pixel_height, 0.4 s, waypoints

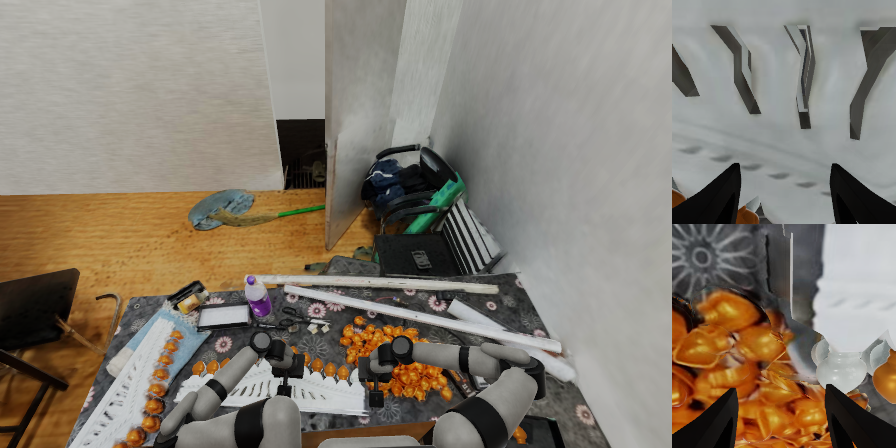R 132 1109 357, 1 100 1, -100 1 3, 47. L -140 1147 380, 1 100 0, -100 1 4, 48. Camera 1213, 1 73 69, 100 -1 0

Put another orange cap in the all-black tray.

R347371085500500500501 L291374064499499501499
